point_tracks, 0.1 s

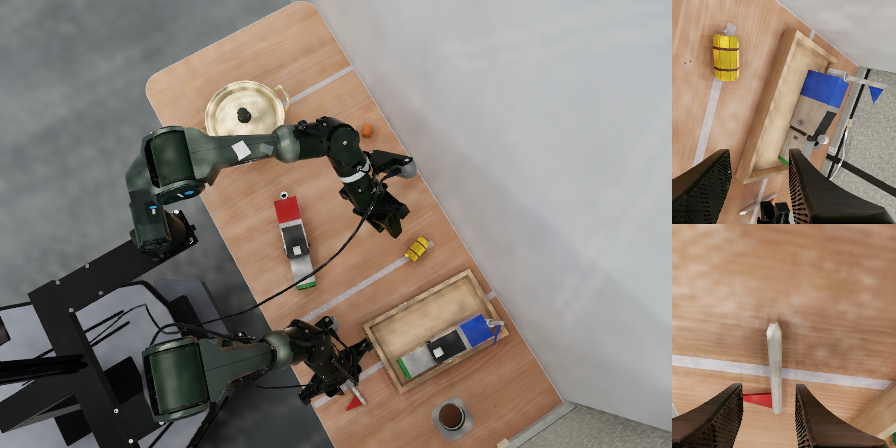R 21 319 1030, 30 57 76, 77 -62 15, 30. L 98 6 961, 46 67 57, 59 25 -77, 35. Camera 1102, 0 -20 -98
0: (327.6, 361.3, 0.938)
1: (336.9, 391.3, 1.026)
2: (356.2, 374.8, 1.034)
10: (360.4, 180.8, 0.892)
11: (398.4, 231.0, 0.940)
12: (378.7, 223.5, 0.982)

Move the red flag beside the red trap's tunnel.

0: (330.0, 363.4, 0.947)
1: (339.5, 392.0, 1.037)
2: (358.5, 376.1, 1.043)
10: (360.4, 180.8, 0.892)
11: (398.6, 231.0, 0.939)
12: (378.6, 223.4, 0.982)
